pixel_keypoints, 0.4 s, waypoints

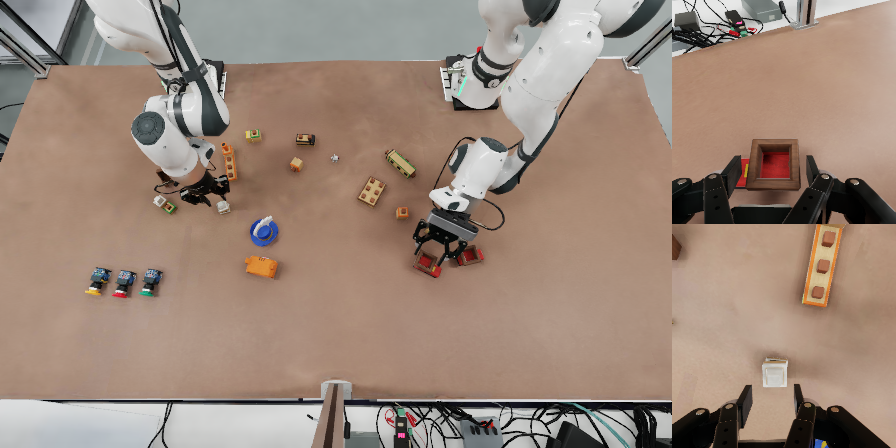R -372 -75 942, 2 35 94, 92 -37 12, 46. L 267 99 884, -32 83 46, -88 -44 18, 69. Camera 928, -2 -33 -94

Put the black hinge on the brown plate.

R364437500372469500390459499 L595440477563485481586494516
